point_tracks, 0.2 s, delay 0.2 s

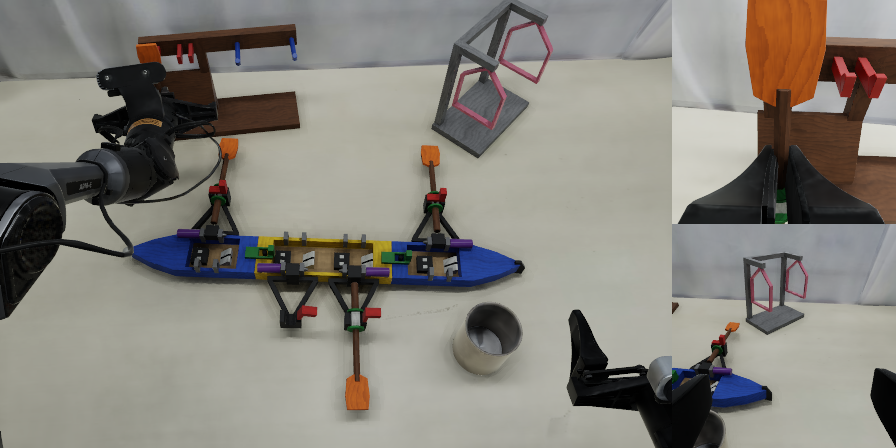R 294 96 542, -3 -71 70, 100 -8 -3, 100. L -259 -188 809, -16 -58 80, 99 -12 11, 7. Camera 713, 2 -52 -85
0: (692.3, 441.2, 0.457)
1: (571.7, 325.5, 0.544)
2: (694.4, 316.9, 0.540)
10: (152.4, 133.2, 0.714)
11: (170.4, 96.0, 0.811)
12: (151.5, 97.8, 0.808)

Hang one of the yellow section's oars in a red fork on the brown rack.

0: (692.4, 441.1, 0.457)
1: (571.7, 325.4, 0.544)
2: (694.5, 316.8, 0.540)
10: (150.8, 126.6, 0.710)
11: (166.4, 88.7, 0.806)
12: (152.6, 90.3, 0.804)
